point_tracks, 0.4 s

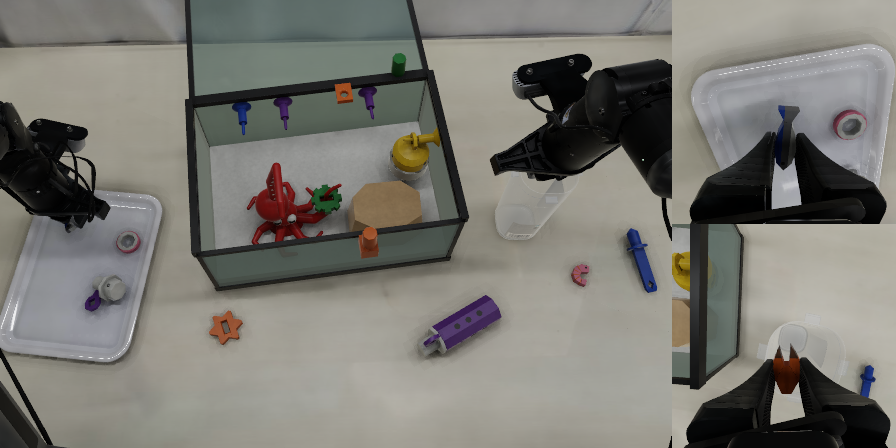R 251 -73 748, -3 18 98, 97 -23 7, 20. L -379 -12 882, 3 42 91, 95 27 -15, 17. Camera 852, -1 -40 -92
0: (584.6, 131.8, 0.630)
1: (526.9, 167.3, 0.746)
2: (557.8, 160.1, 0.749)
10: (32.5, 174.8, 0.773)
11: (83.6, 219.2, 0.879)
12: (61.0, 212.5, 0.884)

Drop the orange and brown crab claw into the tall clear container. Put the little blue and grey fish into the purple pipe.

0: (595.7, 134.6, 0.637)
1: (544.6, 166.9, 0.754)
2: (560.3, 164.2, 0.755)
10: (32.5, 174.8, 0.773)
11: (78.4, 217.7, 0.880)
12: (66.1, 214.0, 0.883)
